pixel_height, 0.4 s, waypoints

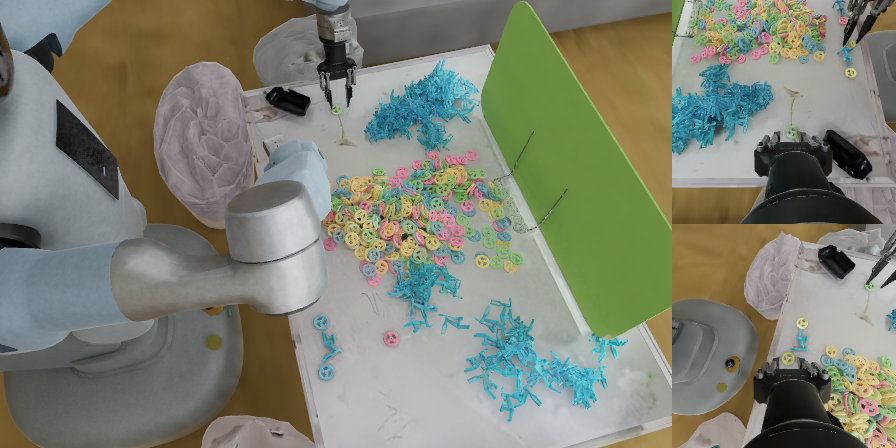R -108 992 556, -14 96 26, 88 0 48, 40. L 9 989 854, 7 96 -28, -97 1 -23, 40. Camera 1005, 0 89 46, 100 0 0

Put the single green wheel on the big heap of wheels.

R288210013500500500501 L339099038500500500507
